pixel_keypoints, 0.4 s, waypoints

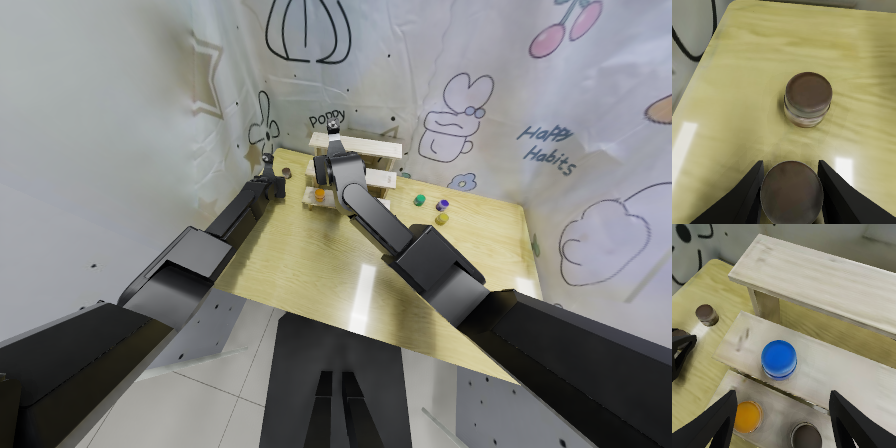R -10 -162 530, -17 -34 92, 98 -18 11, 60. L -214 -155 706, 8 -37 93, 99 12 -4, 34. Base. Camera 573, 1 -48 -88

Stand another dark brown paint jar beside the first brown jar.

R503418500480416499510410501 L430448501450440500438437500 B500500500
